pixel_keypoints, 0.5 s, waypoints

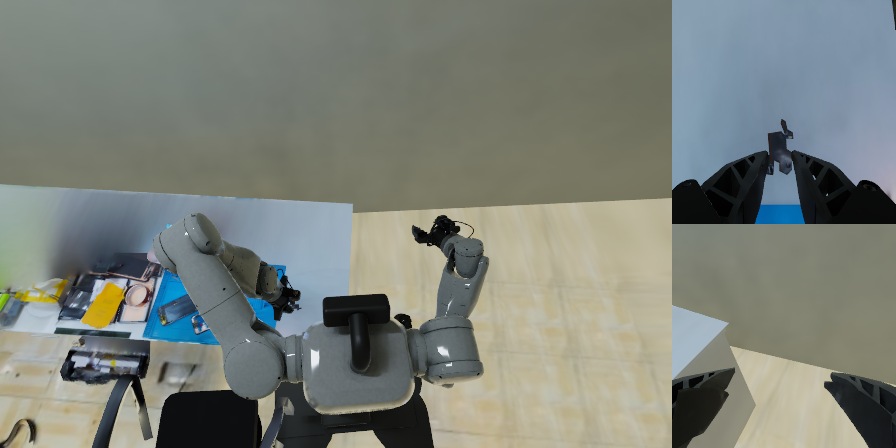R 312 6 1252, -28 -39 88, 95 -26 19, 79. L -153 285 1249, 30 49 82, -10 87 -48, 18. Camera 1276, 0 -49 -87

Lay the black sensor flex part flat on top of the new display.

L394599503412616511412605506
